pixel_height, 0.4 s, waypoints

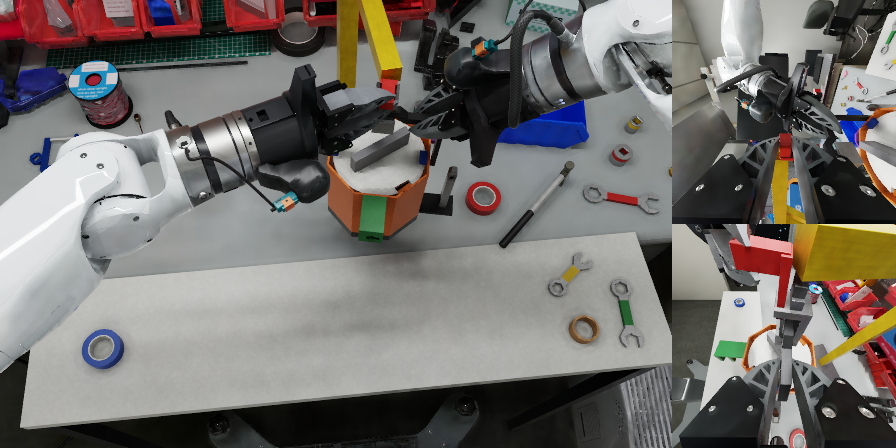R 95 566 410, -67 72 15, 10 -11 99, 9. L 55 489 388, 91 0 41, 0 100 0, 12. Camera 899, 0 90 44, 100 0 0

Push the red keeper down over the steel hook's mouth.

R416130318500500500491 L388096410500500500488
